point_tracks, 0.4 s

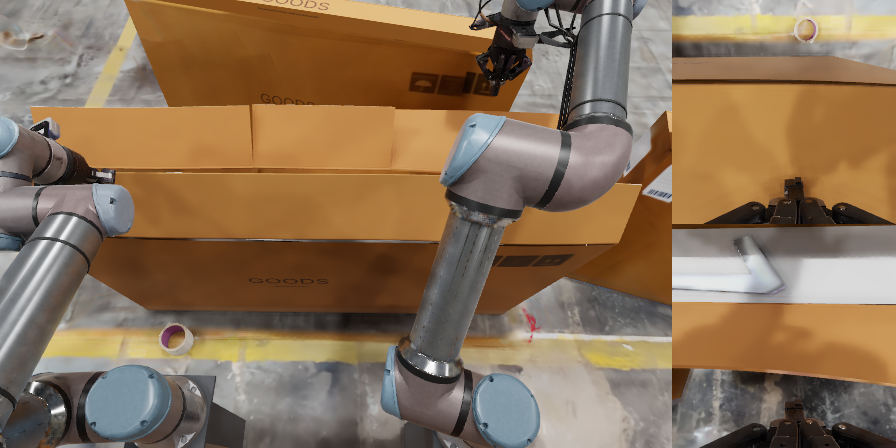R 388 -330 1014, -2 68 73, -100 -3 0, 0. L -490 -85 871, 0 11 99, -100 -3 0, 1. Camera 1567, 1 -51 -86
0: (510.3, 40.3, 0.926)
1: (498.4, 89.6, 1.014)
2: (490.2, 89.4, 1.014)
10: (66.5, 170.0, 0.751)
11: (98.5, 183.5, 0.871)
12: (108.2, 183.7, 0.870)

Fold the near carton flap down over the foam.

0: (510.3, 40.2, 0.926)
1: (498.4, 89.4, 1.014)
2: (490.3, 89.2, 1.014)
10: (94.7, 162.1, 0.837)
11: (120.3, 175.1, 0.957)
12: (129.2, 175.3, 0.957)
